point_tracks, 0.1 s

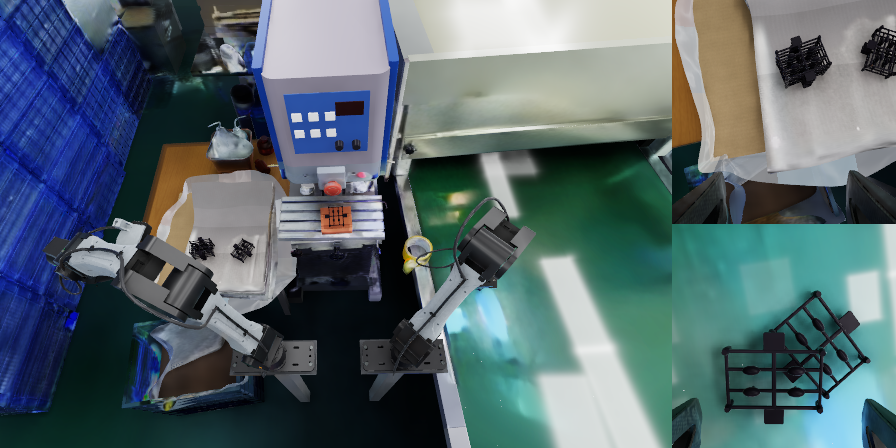R 423 172 1118, 25 30 92, 96 2 -27, 82. L -477 91 915, 10 -2 99, 99 13 -10, 60. Camera 1106, -1 -52 -85
0: (475.3, 272.2, 1.007)
1: (454.1, 278.1, 1.132)
2: (488.8, 280.1, 1.104)
10: (115.9, 265.7, 0.795)
11: (164.2, 261.5, 0.911)
12: (134.8, 257.3, 0.919)

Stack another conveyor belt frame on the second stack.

0: (474.9, 272.5, 1.009)
1: (453.7, 278.4, 1.133)
2: (488.5, 280.5, 1.106)
10: (115.9, 265.6, 0.795)
11: (164.4, 261.5, 0.911)
12: (134.7, 257.2, 0.919)
